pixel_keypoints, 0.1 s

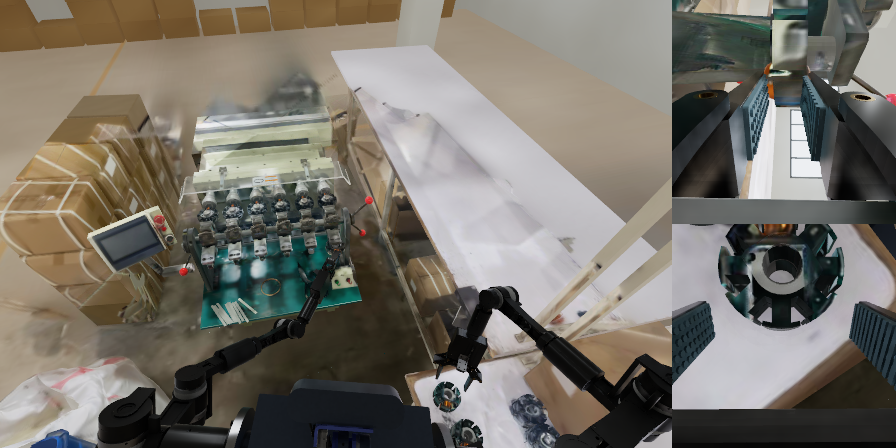R 381 529 1093, -18 90 40, -92 -30 26, 84. L 0 133 1358, 38 -67 63, 1 -68 -73, 21. Camera 1297, 1 -68 -73

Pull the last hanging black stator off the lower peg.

R626696499631747498597725500 L488582501500545506500550495
